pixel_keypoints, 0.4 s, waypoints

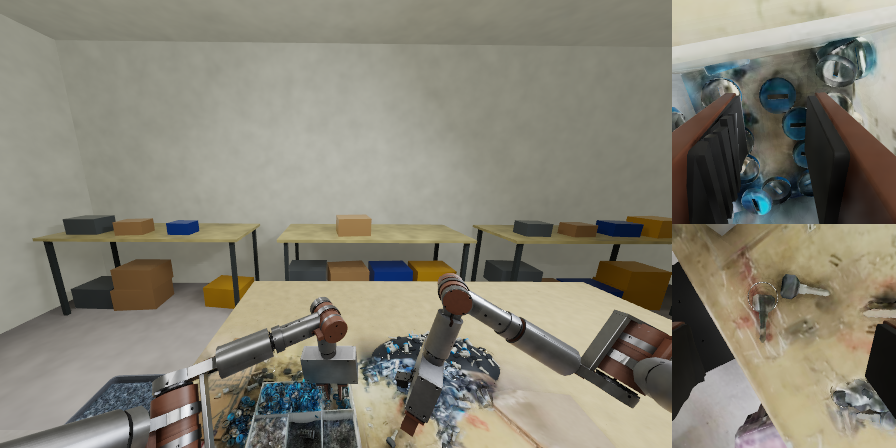R 169 420 513, -25 95 21, 45 -8 89, 72. L -4 476 647, 11 95 30, 99 -7 -13, 24. Base. Camera 634, 1 -98 -21

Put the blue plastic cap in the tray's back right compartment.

R593714500 L493685483504735484492735483 B500500500
